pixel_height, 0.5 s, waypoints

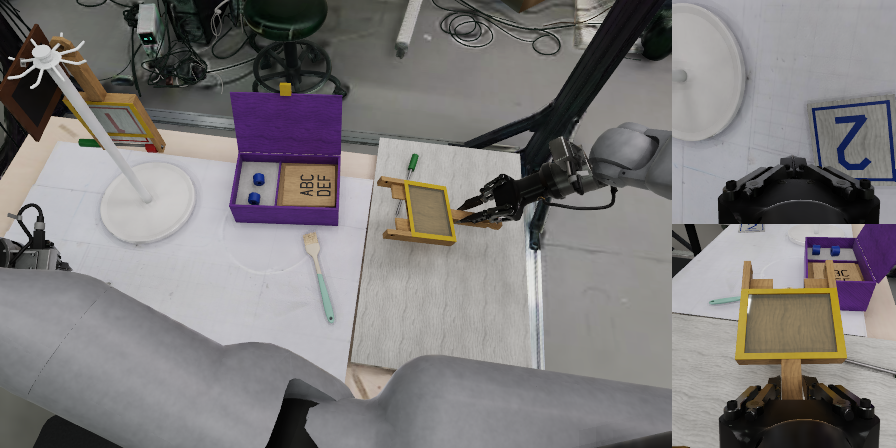R 249 776 428, -76 65 -3, -5 0 100, 22. L -526 811 325, -6 95 31, -1 31 -95, 0. Camera 872, 0 88 47, 100 0 0

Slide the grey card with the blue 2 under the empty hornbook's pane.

R460216096500500500478 L061272056500498500500
